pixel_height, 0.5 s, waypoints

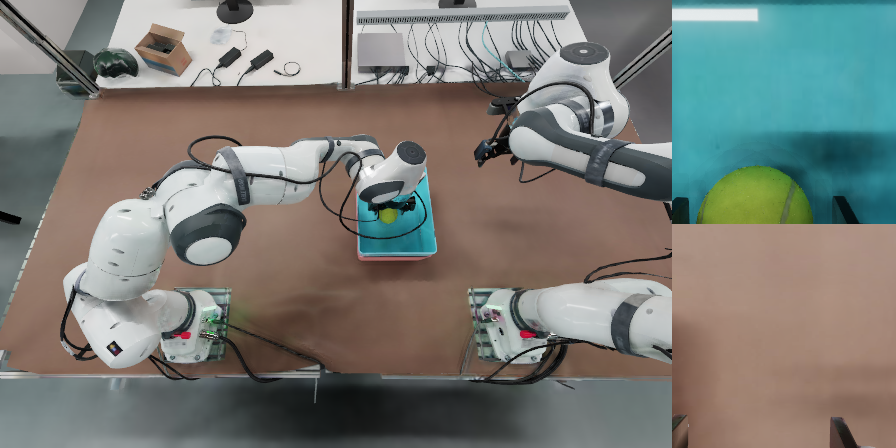R 460 679 426, 12 99 0, 99 -12 0, 84. L 171 863 345, 1 100 -1, 100 -1 0, 85. Camera 939, -2 94 33, 100 2 0

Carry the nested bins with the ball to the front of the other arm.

R496163261500500500501 L375199197501499501466
